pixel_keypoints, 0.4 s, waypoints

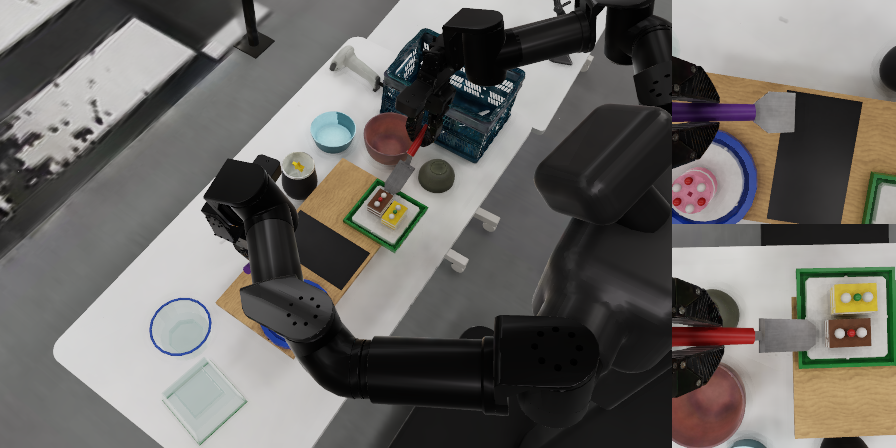R 194 -198 1440, -8 59 80, -80 -51 30, 17. L -160 66 1282, 10 44 89, 89 36 -28, 18. Camera 1332, 0 -51 -86

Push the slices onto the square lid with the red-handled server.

R615280493603344496597336493 L436518510447545517437544510
